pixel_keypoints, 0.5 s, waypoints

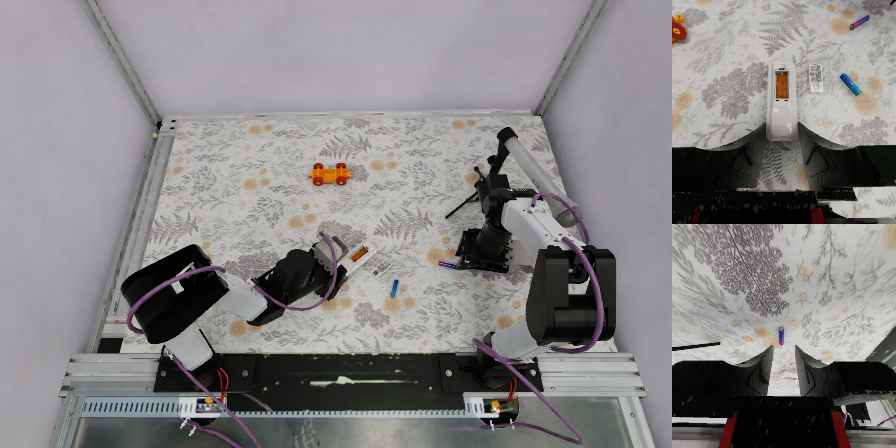R 294 86 986, 2 53 85, -23 83 -51, 33. L 6 112 1017, 69 -30 66, 66 64 -40, 46. Camera 954, -3 -50 -86

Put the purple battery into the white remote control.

R637519513625544510623569515 L461608508500587523494578505
